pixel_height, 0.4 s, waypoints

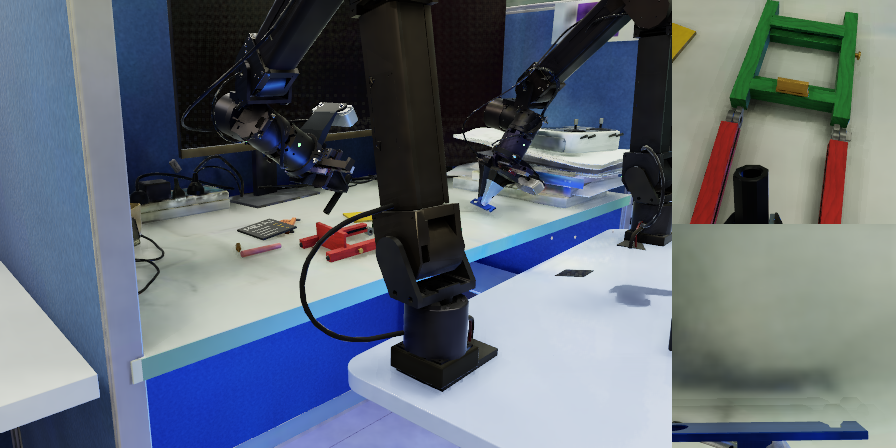R 307 232 1095, -46 88 -12, 27 1 -96, 11. L 5 162 833, 60 57 56, 69 -1 -73, 11. Camera 267, 0 26 97, 100 0 0

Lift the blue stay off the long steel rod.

R483203020494504509489 L339186106500500500489
